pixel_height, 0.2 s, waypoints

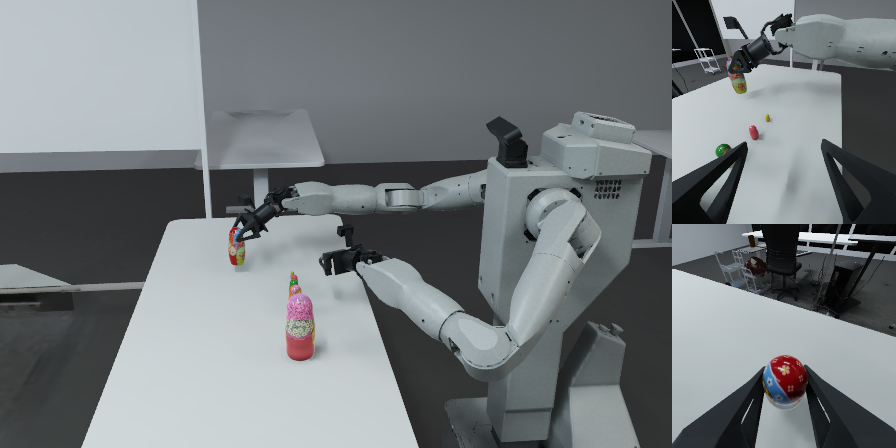R -327 783 2027, -73 47 -50, -57 0 82, 45. L -6 783 1848, -50 26 83, 86 0 52, 88. Base. Camera 911, 0 34 94, 100 0 0

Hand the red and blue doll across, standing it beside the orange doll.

R238236132500500500490 L334258128500500500501 B500500500
